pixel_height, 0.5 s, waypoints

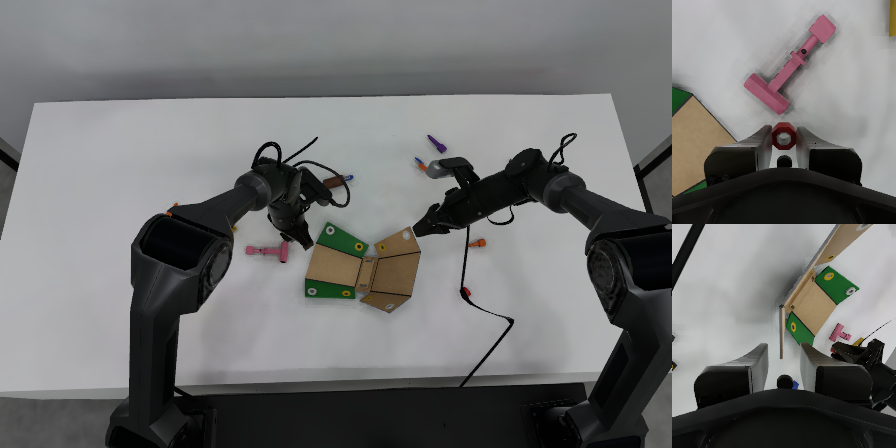R 148 829 331, -63 78 -8, -69 -60 -41, 26. L -109 911 357, -1 100 -1, -60 0 80, 20. Camera 954, -2 93 38, 100 2 0

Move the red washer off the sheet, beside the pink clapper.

R415230098500499502499 L268222038502483498480
